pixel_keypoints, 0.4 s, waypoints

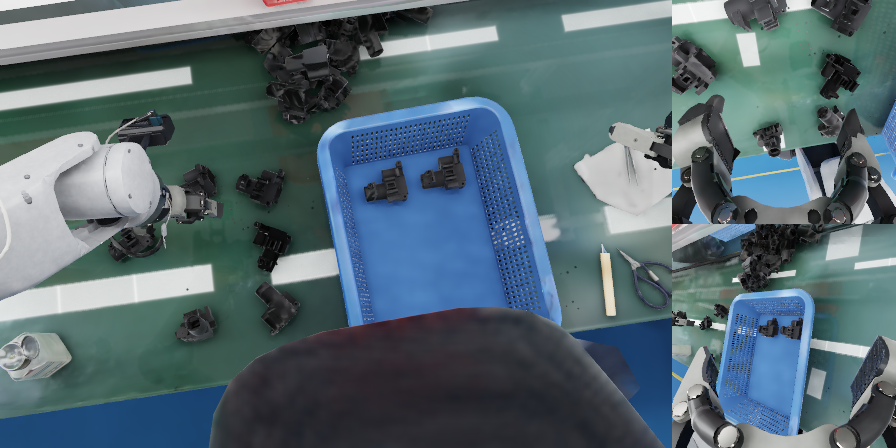R 359 -122 723, -58 -50 64, 80 -20 57, 121. L -217 -16 878, 14 11 98, 99 -9 -13, 91. Camera 1007, 0 -19 -98

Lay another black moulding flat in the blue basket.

R881414500767357500828339500 L247508546320487545261547537
